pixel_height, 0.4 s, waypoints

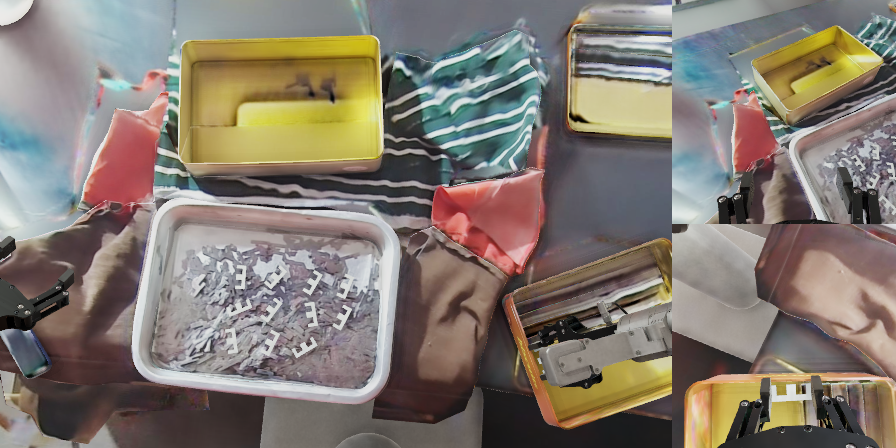R 282 917 8, -49 85 -17, -33 0 94, 34. L -328 724 105, 39 56 73, 89 -1 -46, 71. Camera 1000, 0 98 21, 100 0 0

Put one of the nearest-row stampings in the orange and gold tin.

R551360054499499500499
